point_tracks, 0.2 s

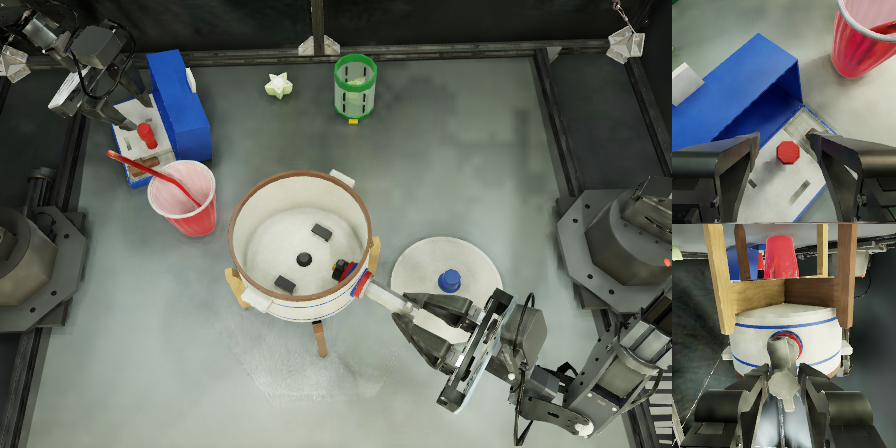R 84 102 639, -84 -49 22, -53 73 -42, 22. L -313 -175 845, 60 54 59, -37 84 -39, 39. Camera 778, 0 -44 -90
0: (497.3, 363.9, 0.613)
1: (414.6, 295.3, 0.648)
2: (397.8, 323.5, 0.630)
10: (71.6, 59.3, 0.774)
11: (129.5, 128.0, 0.834)
12: (148.5, 100.0, 0.857)

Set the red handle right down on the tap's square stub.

0: (497.2, 363.9, 0.613)
1: (410.1, 302.7, 0.643)
2: (402.1, 316.0, 0.635)
10: (70.3, 60.9, 0.779)
11: (127.7, 129.7, 0.837)
12: (146.9, 101.6, 0.861)
